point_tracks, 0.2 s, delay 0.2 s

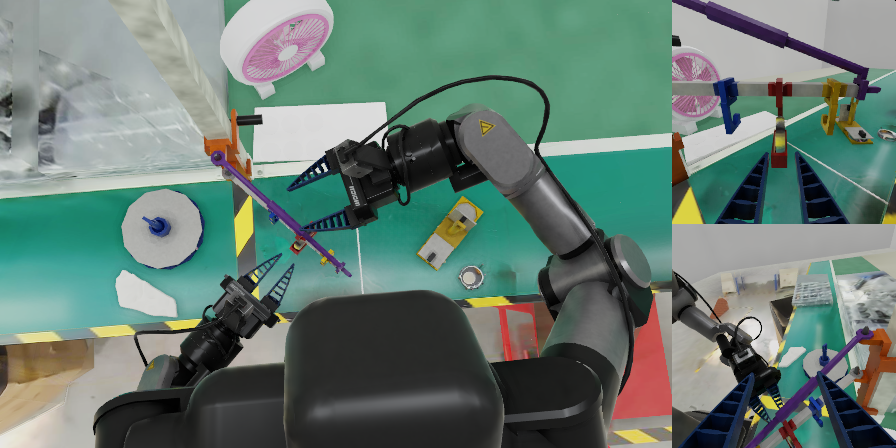R -51 -26 847, -90 37 22, -31 -91 29, 61. L -95 73 1027, 63 -76 14, 77 62 -12, 25. Camera 1147, 0 -17 -99
0: (375.3, 175.2, 0.820)
1: (309.8, 231.7, 0.836)
2: (294.1, 182.7, 0.859)
10: (239.9, 316.1, 1.010)
11: (293.1, 272.2, 1.024)
12: (274.1, 256.4, 1.030)

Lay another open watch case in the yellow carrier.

0: (379.9, 176.3, 0.826)
1: (314.7, 231.7, 0.845)
2: (299.5, 182.8, 0.867)
10: (238.0, 318.3, 1.009)
11: (291.5, 274.5, 1.024)
12: (272.0, 258.3, 1.030)
